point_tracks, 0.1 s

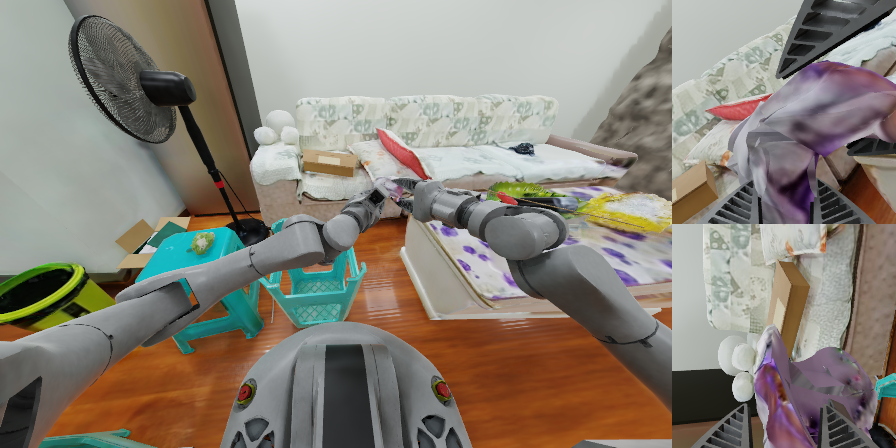R 188 -107 588, -33 -36 87, 9 91 41, 46. L 143 -95 651, 45 -39 80, 71 71 -5, 33. Base. Camera 982, 0 -79 -62
0: (424.7, 199.4, 0.484)
1: (396.6, 179.3, 0.575)
2: (395.7, 200.1, 0.602)
10: (366.0, 207.8, 0.555)
11: (382.7, 201.9, 0.649)
12: (371.7, 191.1, 0.652)
base: (0.000, 0.000, 0.000)

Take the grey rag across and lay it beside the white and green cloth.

0: (424.7, 199.3, 0.484)
1: (396.6, 179.0, 0.574)
2: (395.7, 200.4, 0.602)
10: (366.2, 207.7, 0.554)
11: (379.5, 198.6, 0.649)
12: (375.4, 194.6, 0.651)
